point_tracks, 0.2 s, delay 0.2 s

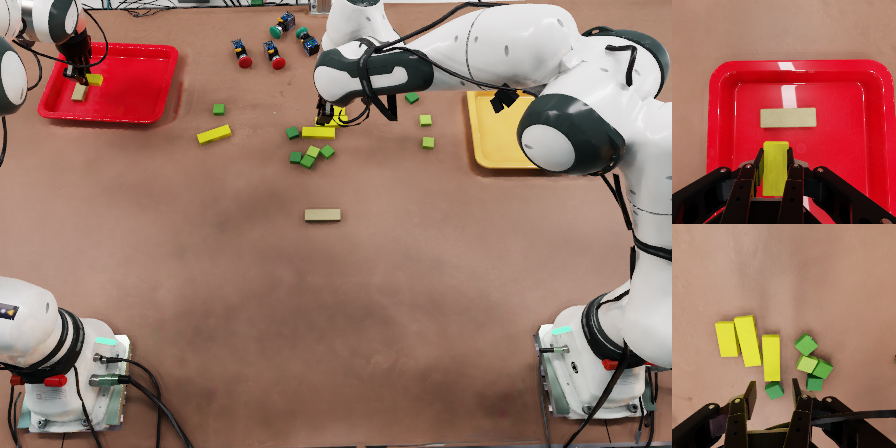R -36 -264 1127, -22 39 89, -2 91 -41, 44. L -646 -378 1210, -23 38 90, 8 -91 41, 27. Camera 1016, -1 -41 -91
0: (331.4, 80.6, 1.020)
1: (321.4, 103.1, 1.140)
2: (320.5, 124.9, 1.114)
10: (72.8, 43.6, 1.103)
11: (88.0, 70.1, 1.220)
12: (82.6, 84.5, 1.201)

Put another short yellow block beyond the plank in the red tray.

0: (321.5, 81.4, 1.035)
1: (313.3, 103.6, 1.155)
2: (311.5, 125.1, 1.129)
10: (77.2, 47.0, 1.130)
11: (91.0, 77.1, 1.242)
12: (88.9, 83.1, 1.234)
